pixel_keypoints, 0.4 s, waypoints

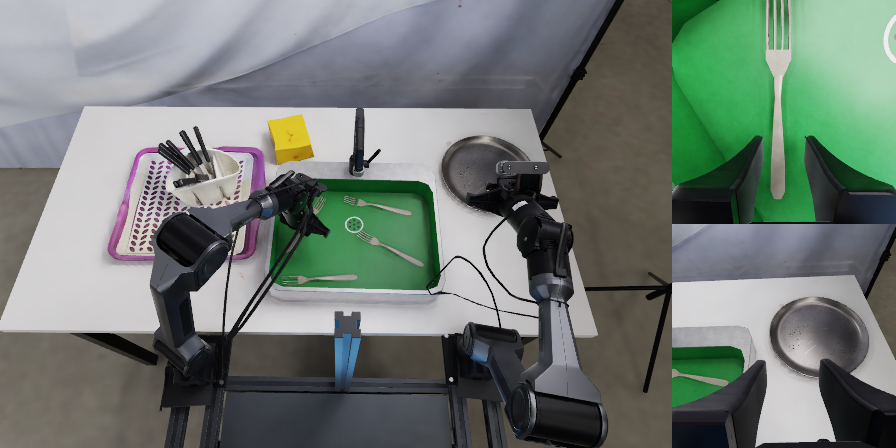R 333 -74 840, 5 -42 91, 100 5 -3, 39. L -85 4 1044, 4 29 95, 86 48 -18, 32. Camera 974, 0 -47 -88

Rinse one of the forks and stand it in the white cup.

R684480500646445500678447500 L459485520472514519458501517
